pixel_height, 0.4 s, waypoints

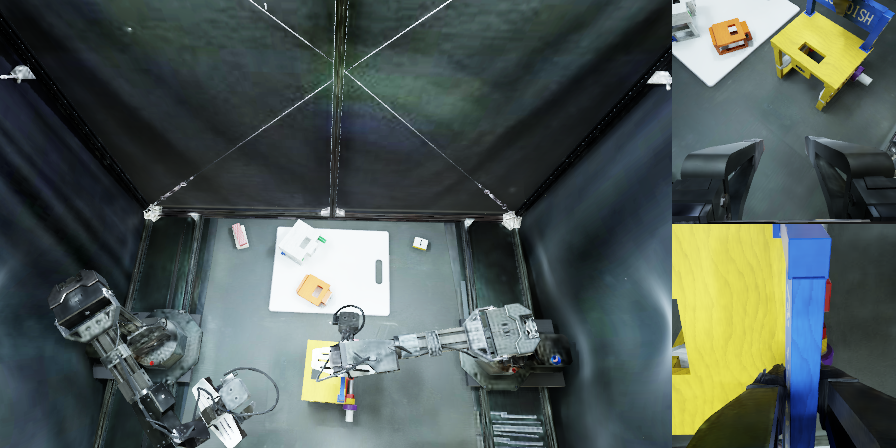R 46 1084 107, 1 100 -1, 100 -1 -8, 10. L -185 1055 44, 48 79 38, 62 0 -78, 38. Camera 1254, 2 91 42, 100 -3 0

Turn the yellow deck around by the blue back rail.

R343370180500434503490 L245397199500500500501
